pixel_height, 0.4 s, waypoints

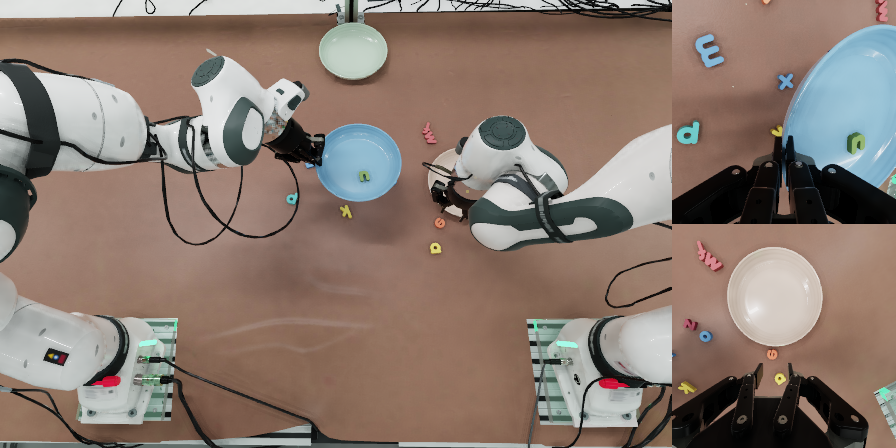R 258 948 354, 2 100 1, 86 -1 -51, 44. L -61 888 462, 46 89 -1, 89 -46 -1, 5. Camera 1044, -2 94 33, 100 2 0

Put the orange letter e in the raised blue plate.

R445214069499500503500 L317161156500500500495
